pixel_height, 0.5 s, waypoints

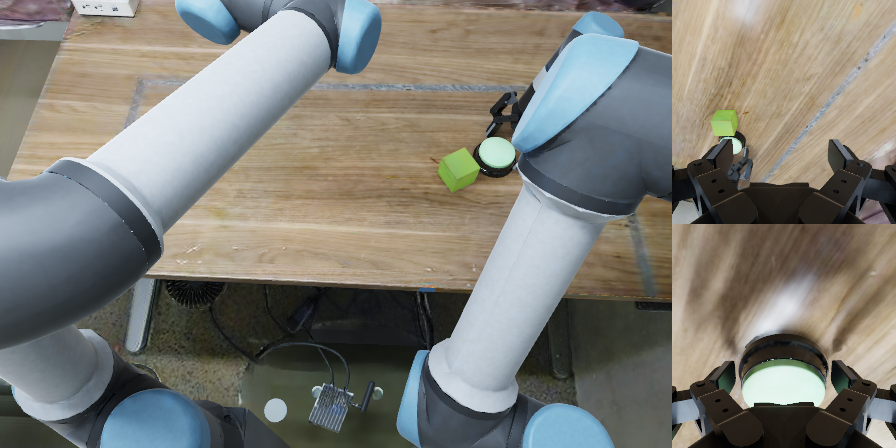R 341 890 621, -31 94 -16, 47 0 -88, 85. L -3 604 627, 31 94 16, -47 0 88, 85. Camera 914, 0 89 45, 100 0 0

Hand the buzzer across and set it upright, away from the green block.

R504150024500500500458 L335042310500500500501
